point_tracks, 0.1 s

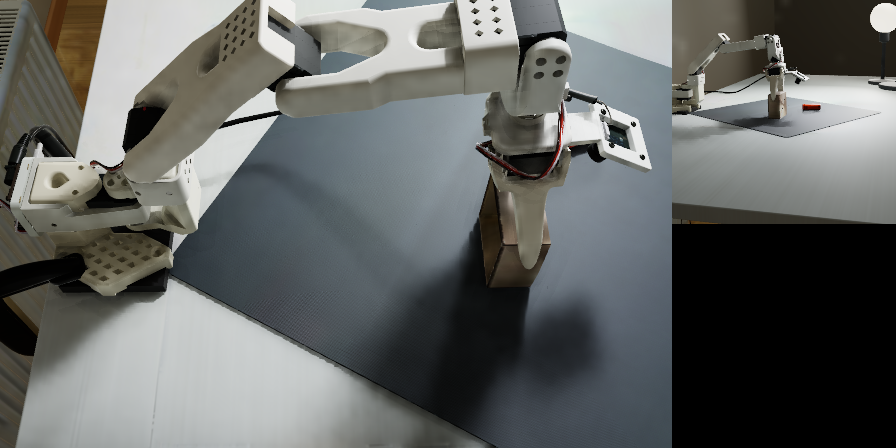R 130 -21 505, 13 49 86, -3 -87 50, 67. Camera 476, 0 -52 -85
0: (534.4, 85.6, 0.401)
1: (524.8, 248.4, 0.483)
2: (506.0, 146.2, 0.526)

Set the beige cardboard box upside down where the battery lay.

0: (535.6, 90.4, 0.400)
1: (524.9, 249.8, 0.483)
2: (508.1, 152.8, 0.524)
